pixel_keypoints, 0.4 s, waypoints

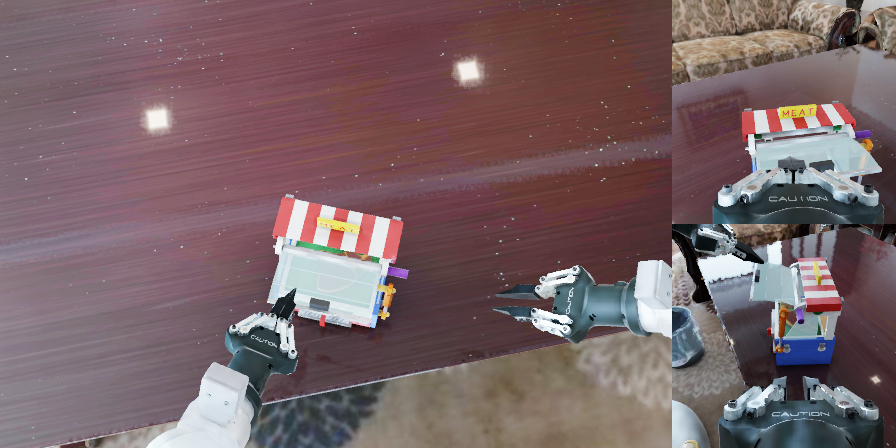R 218 103 997, -74 5 67, 26 -90 35, 19. L -55 90 988, 33 -59 74, 92 36 -14, 0. Camera 1148, 0 -36 -93

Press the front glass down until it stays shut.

R752621501661640500667594501 L420702505465607505451599505
